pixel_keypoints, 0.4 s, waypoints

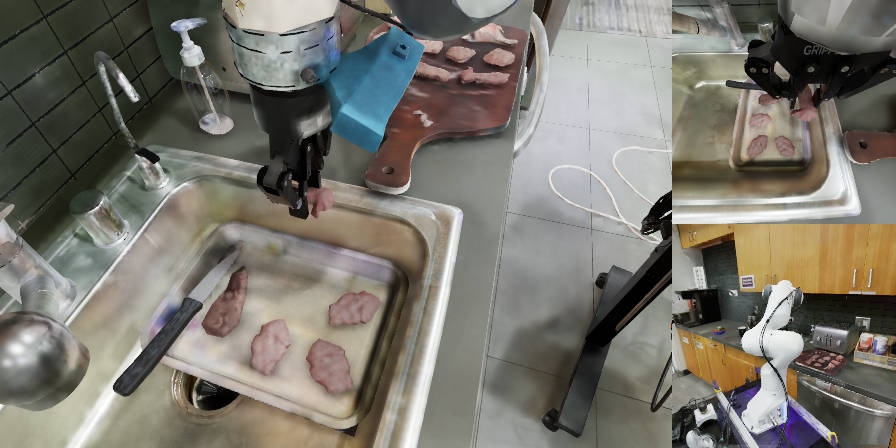R -35 -31 486, 2 62 78, 36 -74 57, 34. Camera 422, -7 -63 -78

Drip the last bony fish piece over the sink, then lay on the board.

R461329495468468517476450477
